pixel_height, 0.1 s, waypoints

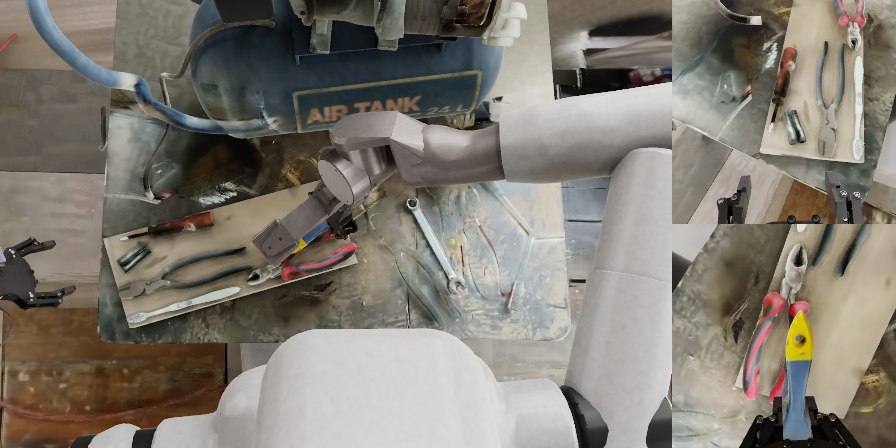R -13 1008 185, -15 98 -11, -60 0 80, 21. L -421 977 109, 63 71 33, 47 -1 -88, 70. Camera 1100, 0 98 18, 100 0 0

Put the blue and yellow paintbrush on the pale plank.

R322222092500506501479 L056269124501500501501
